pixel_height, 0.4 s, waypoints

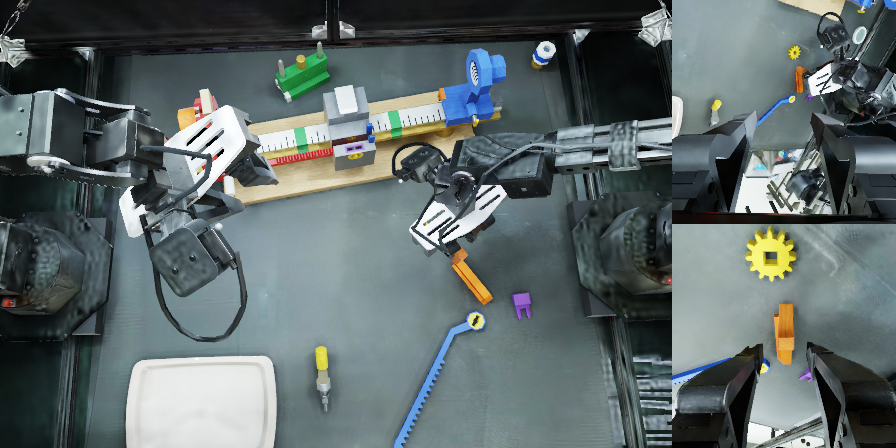R 187 817 195, 14 97 -21, 81 1 58, 33. L -87 534 185, 51 86 7, 77 -49 40, 43. Camera 885, 0 96 27, 100 0 0

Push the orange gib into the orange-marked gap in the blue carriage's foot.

R460248061500500499501 L253192351500500500501
